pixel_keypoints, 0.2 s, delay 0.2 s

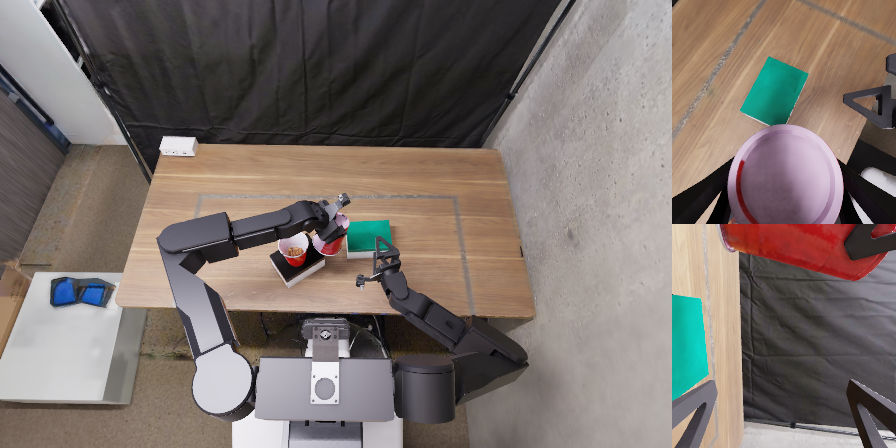R 129 73 1194, -31 -81 50, 0 -53 -85, 97. L 6 3 1170, 53 15 83, 47 77 -44, 69. Camera 1340, 0 -47 -88

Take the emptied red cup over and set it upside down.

R556586504526549486557519524 L463505488500524479488492477
